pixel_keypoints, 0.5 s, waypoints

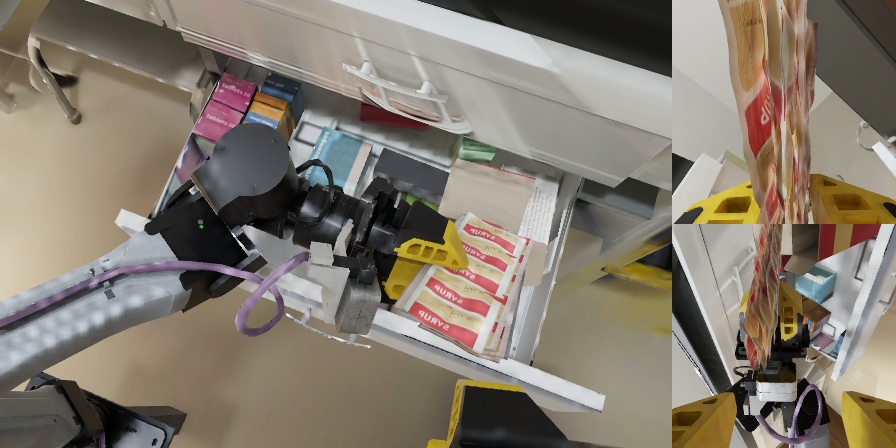R 76 128 358, -6 -53 85, -22 83 50, 55. L 96 40 477, 92 37 -15, -26 83 49, 19. Camera 806, 0 -30 -95

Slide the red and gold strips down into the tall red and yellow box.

R684940495646739494605845492 L481499481606603470619558474
